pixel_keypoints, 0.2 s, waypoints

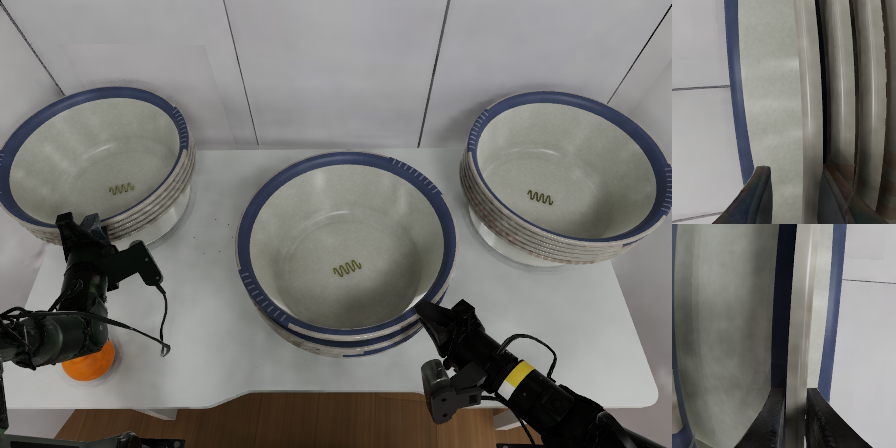R 125 124 606, -59 -47 65, -20 -70 -69, 8. L -407 2 720, -31 -64 70, 9 72 69, 20. Camera 804, -1 -51 -86

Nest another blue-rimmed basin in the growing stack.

R655719518587643518585632528 L254576500266510497256488502
